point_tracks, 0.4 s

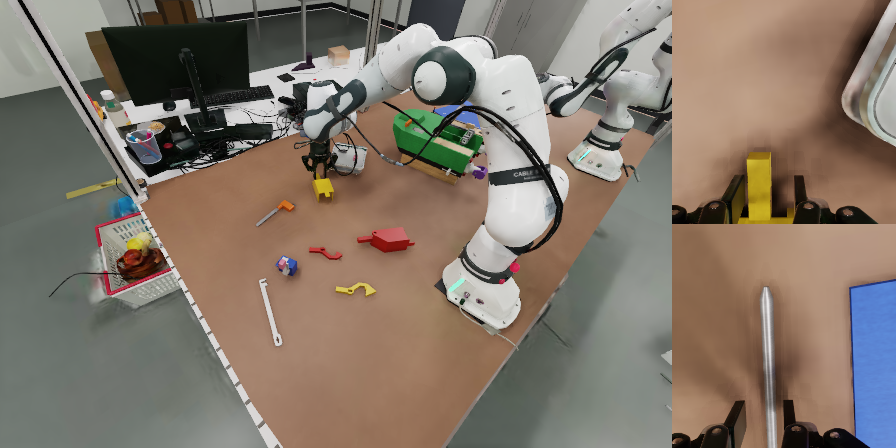R 881 -379 1411, 22 57 79, -40 -69 60, 30. L -65 -195 1156, -4 68 73, 96 -17 21, 38. Camera 752, 7 -67 -74
0: (523.6, 126.0, 1.315)
1: (520.5, 149.2, 1.396)
2: (512.5, 143.8, 1.426)
10: (319.9, 149.0, 1.069)
11: (326.8, 174.2, 1.162)
12: (312.7, 176.1, 1.150)

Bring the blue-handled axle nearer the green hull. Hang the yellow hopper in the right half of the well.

0: (522.0, 126.9, 1.322)
1: (519.1, 149.9, 1.402)
2: (511.3, 144.4, 1.433)
10: (318.2, 150.0, 1.078)
11: (324.6, 174.8, 1.173)
12: (310.6, 176.5, 1.160)
